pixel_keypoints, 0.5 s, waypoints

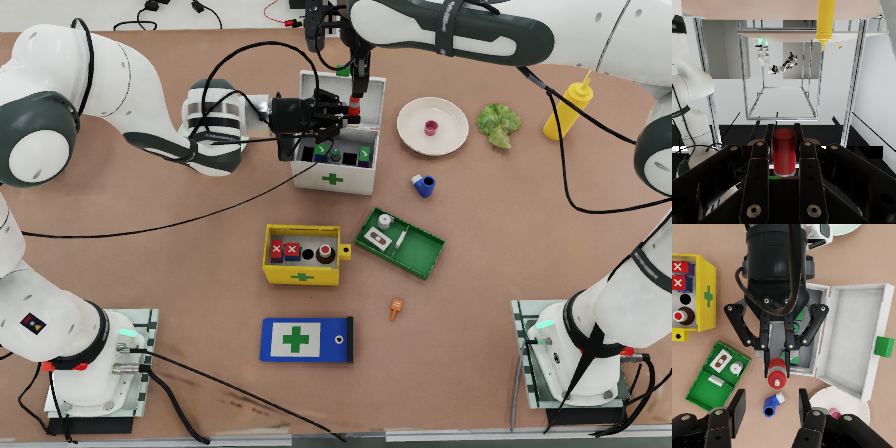R 41 -273 896, -2 42 91, -1 -91 42, 50. L 39 -232 985, 100 -2 0, -2 -90 44, 24. Camera 1070, 0 -44 -90

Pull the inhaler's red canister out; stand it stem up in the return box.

R522250566521338556520298556 L462339500518331495519343505
